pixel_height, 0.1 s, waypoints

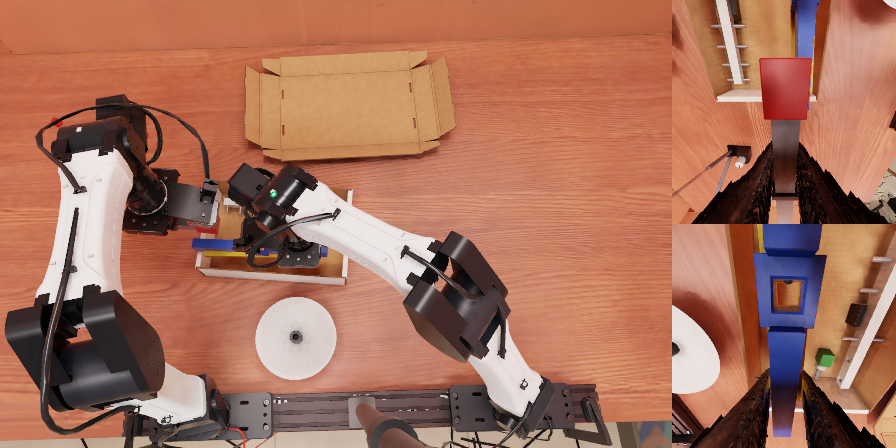R -67 804 232, 0 100 2, 0 -2 100, 26. L -279 732 260, 1 100 -2, -7 -2 -100, 20. Camera 885, -1 95 33, 100 1 0

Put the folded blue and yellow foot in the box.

R310252057497501496474 L170220153501500499487
